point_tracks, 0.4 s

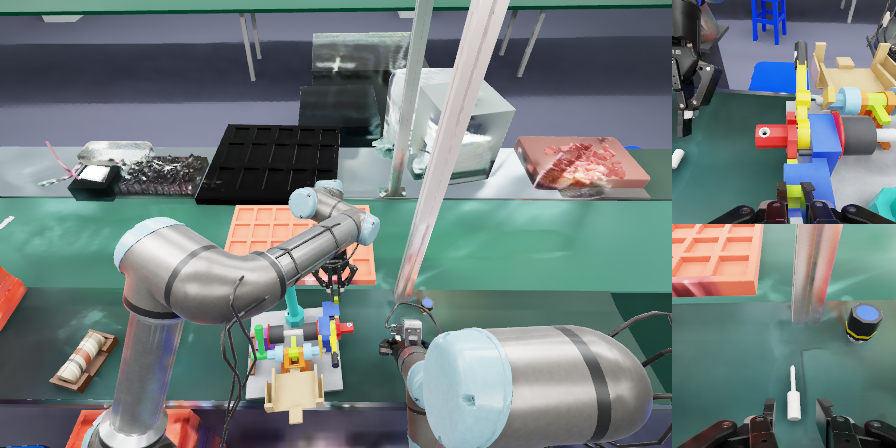R 177 317 975, 1 5 100, 100 2 -1, 37. L -1 203 1005, 6 100 8, -100 6 -6, 14. Camera 974, 0 -68 -73
0: (409.5, 354.8, 0.855)
1: (390.5, 340.5, 0.975)
2: (411.5, 341.1, 0.975)
10: (333.3, 254.3, 0.996)
11: (329.7, 297.1, 1.004)
12: (341.8, 296.2, 1.006)

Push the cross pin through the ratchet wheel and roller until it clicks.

0: (408.6, 354.8, 0.871)
1: (390.0, 340.7, 0.991)
2: (410.6, 341.3, 0.991)
10: (333.3, 254.3, 0.996)
11: (332.2, 296.9, 1.004)
12: (339.3, 296.4, 1.005)
